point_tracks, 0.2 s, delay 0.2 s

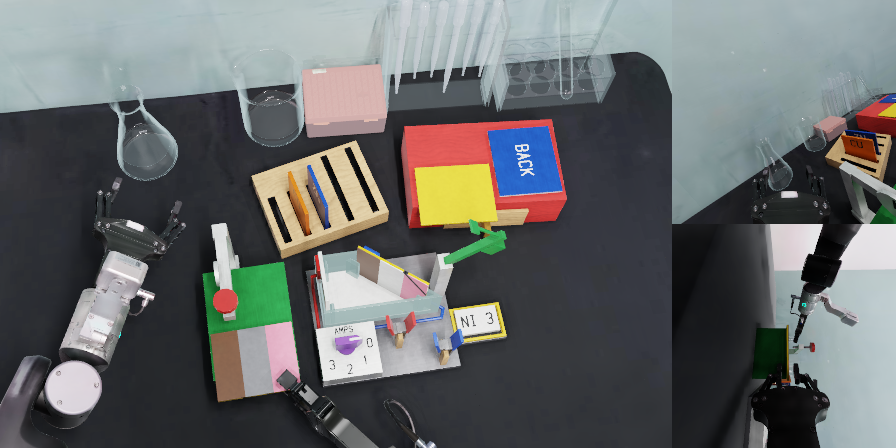R -54 194 1030, -74 -61 28, 0 -42 -91, 21. L -236 -28 1066, 22 -85 48, 90 36 23, 69. Camera 1084, 0 -42 -91
0: (366.1, 455.1, 0.996)
1: (291.5, 390.4, 1.048)
2: (289.8, 381.8, 1.011)
10: (111.4, 287.2, 1.008)
11: (179.2, 214.7, 1.076)
12: (110.2, 187.9, 1.056)

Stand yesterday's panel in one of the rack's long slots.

0: (366.5, 453.4, 0.995)
1: (292.3, 388.2, 1.047)
2: (290.6, 380.0, 1.012)
